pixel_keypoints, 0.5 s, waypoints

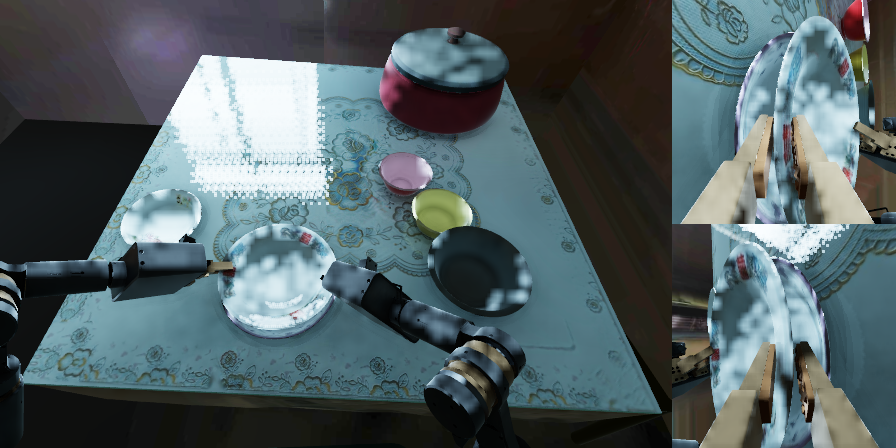R -6 99 543, -61 -12 79, 62 55 56, 11. L -195 75 552, 68 4 73, 68 -39 -62, 9. Base. Head -2 54. Camera 557, 2 -58 -81

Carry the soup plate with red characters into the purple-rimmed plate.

R546624510493585514500592503 L311576509391564513386569503 B500500500 E501499
